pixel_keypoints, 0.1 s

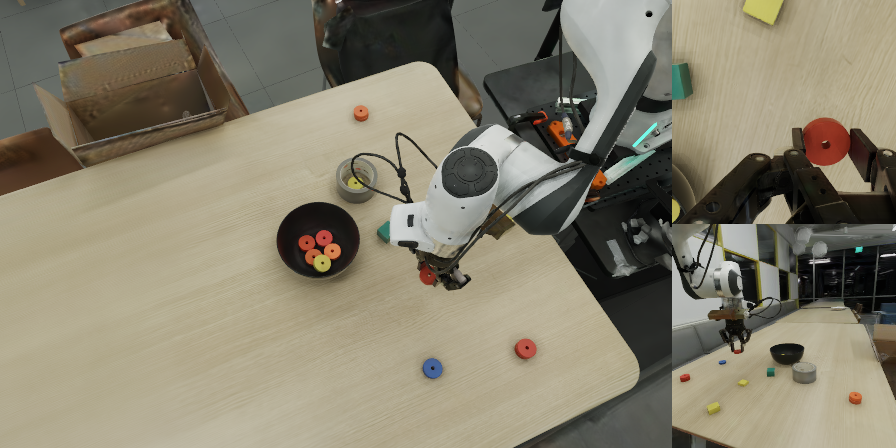R 178 93 908, 4 45 89, 62 69 -38, 35. Camera 958, -1 -46 -89

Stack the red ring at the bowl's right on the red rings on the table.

R624552479608583474615596488
